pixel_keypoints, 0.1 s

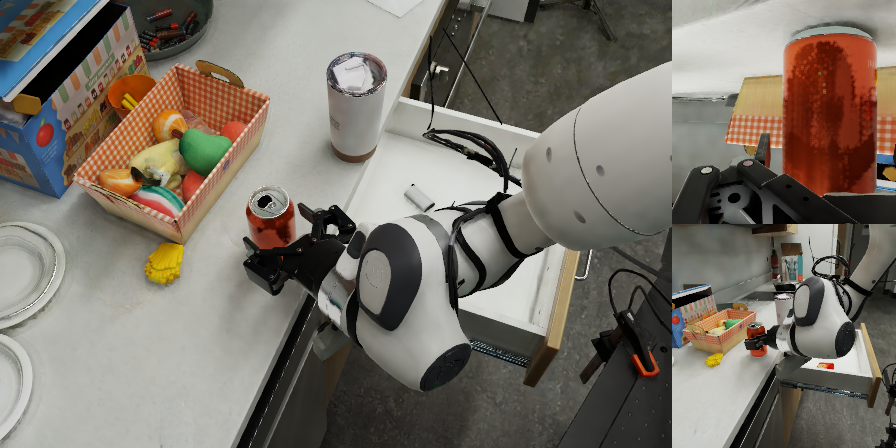R -86 1 931, -58 -43 69, -79 51 -35, 88. Camera 1041, 0 -56 -83

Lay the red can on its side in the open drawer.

R477550518461464518395524517
